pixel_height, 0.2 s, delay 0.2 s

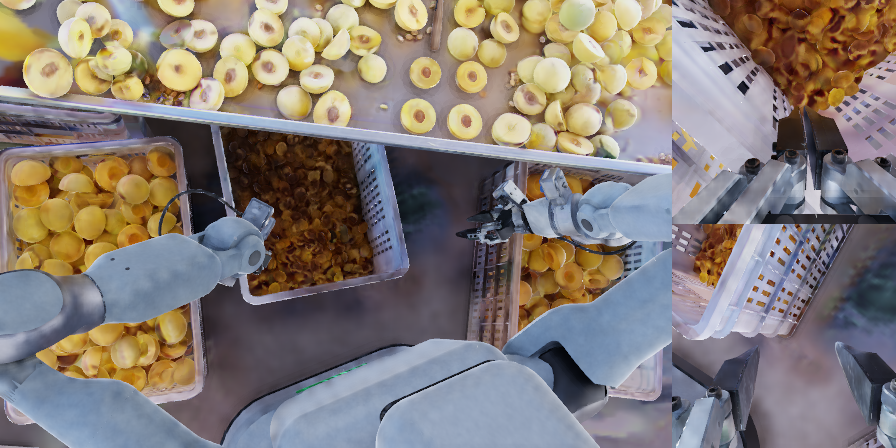R 453 1137 198, -54 84 2, 63 39 67, 52. L 17 1223 144, 12 99 8, 89 -7 -45, 3. Camera 1455, 15 97 17, 99 -16 0

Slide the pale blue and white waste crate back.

R466227318500500500501 L233249230500506503502
